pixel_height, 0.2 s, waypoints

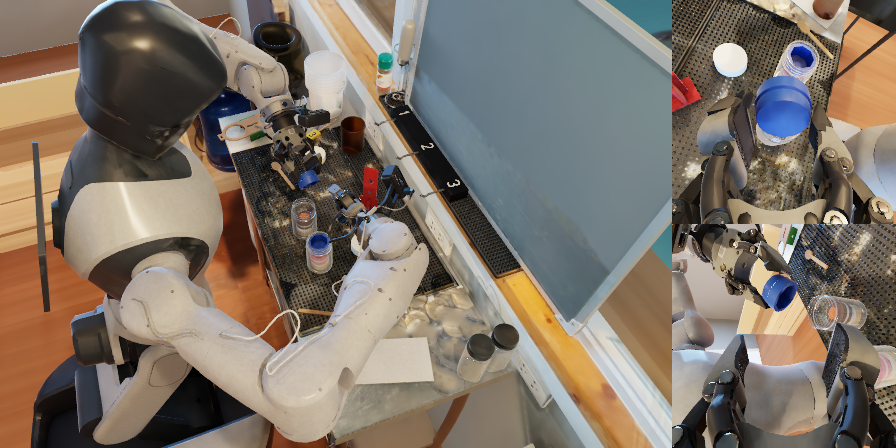R 9 861 747, -42 35 84, 46 88 -13, 66. L -71 895 853, 41 51 -76, -76 -27 -59, 43. Camera 1082, 0 78 62, 100 0 0

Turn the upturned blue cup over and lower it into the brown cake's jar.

R344198226513502513501 L314174203484502490457
